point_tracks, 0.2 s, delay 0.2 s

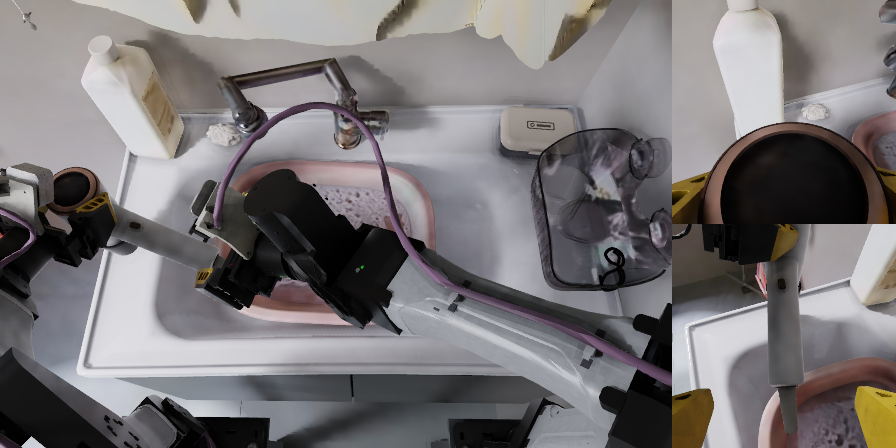R -138 25 613, -77 -5 64, 36 -86 37, 78. L -344 -40 669, 30 -70 65, 95 26 -15, 71. Camera 760, -4 -41 -91
0: (292.7, 252.6, 0.536)
1: (204.7, 280.4, 0.595)
2: (240.1, 210.6, 0.631)
10: (14.4, 261.4, 0.591)
11: (108.4, 202.7, 0.662)
12: (49.0, 185.4, 0.676)

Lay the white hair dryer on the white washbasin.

0: (292.6, 253.1, 0.538)
1: (205.0, 281.1, 0.597)
2: (240.6, 211.2, 0.633)
10: (5.1, 256.3, 0.576)
11: (88.5, 192.4, 0.649)
12: (55.6, 183.2, 0.657)
